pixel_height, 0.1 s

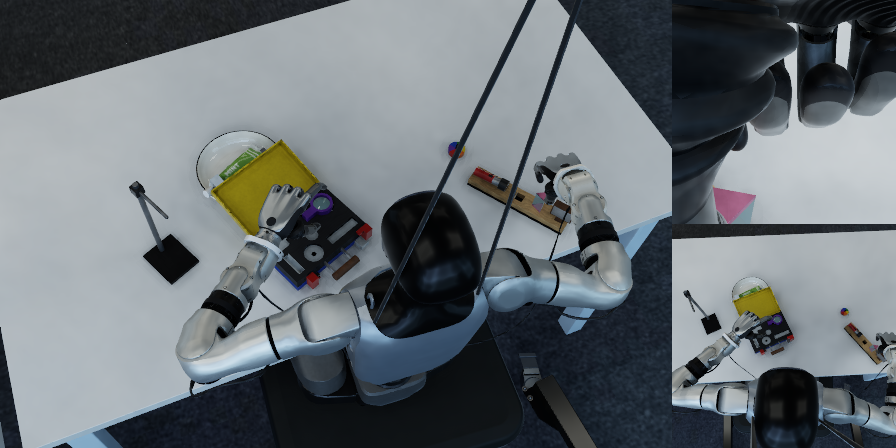R 407 1222 797, -28 96 -7, -15 3 99, 40, tips -38 68 132, -37 121 130, -32 75 77, -47 78 73, -57 80 60. L -34 1120 694, 69 63 36, 18 -64 75, 58, tips 9 63 135, 7 136 131, 14 82 77, 29 84 75, 42 84 66. Camera 1305, 0 86 51, 100 0 0

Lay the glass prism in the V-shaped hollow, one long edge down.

R550192079500502497498t500500500i500500500l500500500 L317208189504503503504t500501500i500499500l500500500
